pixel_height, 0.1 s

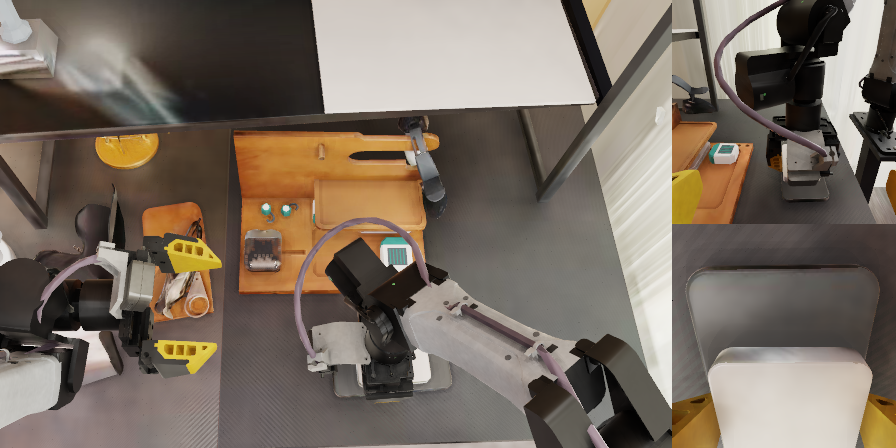R 117 864 221, 0 100 -1, -9 1 100, 66. L -97 695 238, 100 -1 4, 4 -3 -100, 93. Camera 889, 6 90 44, 100 -7 0

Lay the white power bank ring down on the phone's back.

R381362021499499499528 L208304195500500500501
